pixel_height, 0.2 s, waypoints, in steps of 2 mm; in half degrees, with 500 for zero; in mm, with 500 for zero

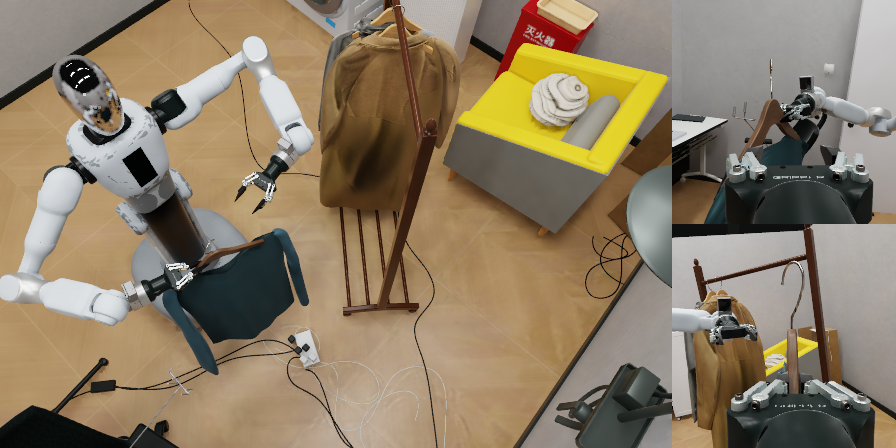R -389 1437 599, 84 10 53, 51 14 -85, 12. L -281 1418 791, -57 10 -82, -82 -10 56, 70. Camera 2575, 1 89 46, 100 -1 0

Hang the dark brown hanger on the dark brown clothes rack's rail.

R209255570498486499488 L242211577501507501499
